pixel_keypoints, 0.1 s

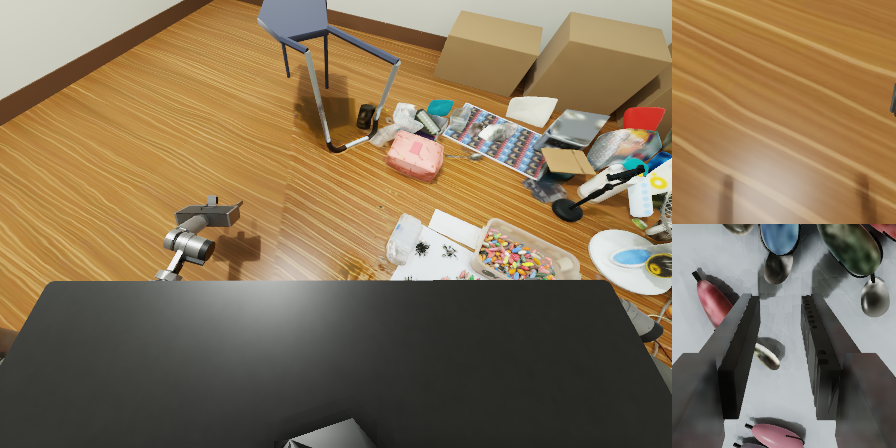R 552 300 754, -1 46 89, 12 88 -46, 17. L -401 -77 844, -1 -38 92, 100 1 2, 92. Base. Camera 833, 1 -46 -89

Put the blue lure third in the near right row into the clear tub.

R695629501664625504670646498 L376485500
